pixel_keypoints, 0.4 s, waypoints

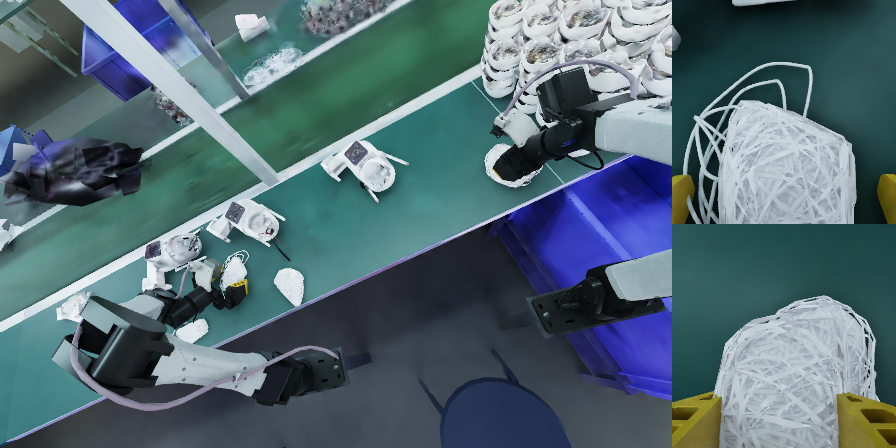R 397 -144 659, -3 4 100, 76 -65 5, 50. L -302 150 835, 52 -42 74, 85 32 -41, 93. Camera 719, -29 -36 -89

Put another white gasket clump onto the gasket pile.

R716377510669404510679392506 L361616502412591499383566504
